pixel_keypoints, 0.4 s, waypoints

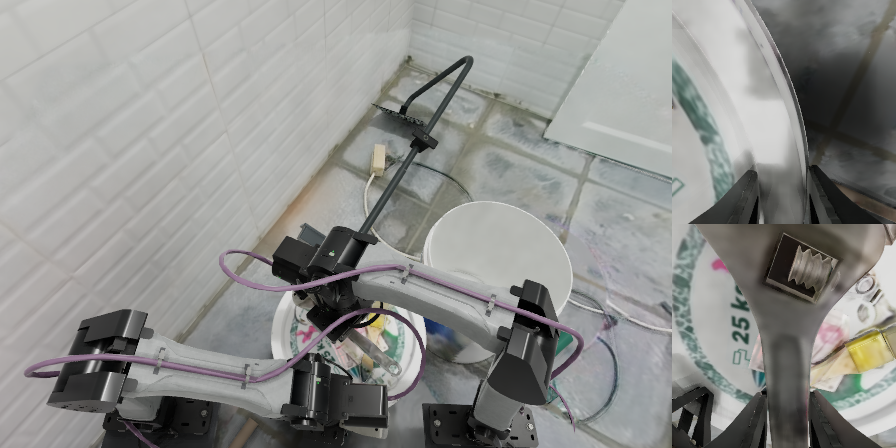R 12 182 721, 4 56 83, 70 -61 38, 21. L 1 333 724, 16 46 88, -18 88 -43, 24. Camera 1077, 2 -55 -84

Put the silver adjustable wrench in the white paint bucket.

R588554534574604537579592527 L488769500500784507502766493
